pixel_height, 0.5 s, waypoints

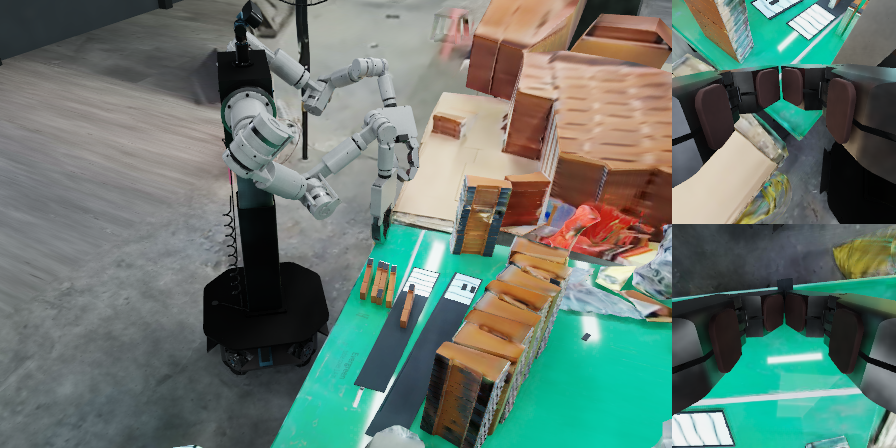R 169 1309 1801, 0 100 1, 45 -1 89, 14. L 266 1117 1916, 22 75 -63, -92 -6 -39, 13. Base. Camera 1313, 0 56 83, 100 0 0

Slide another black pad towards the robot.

R379240010499499500501 L408181195500500500501 B500500500
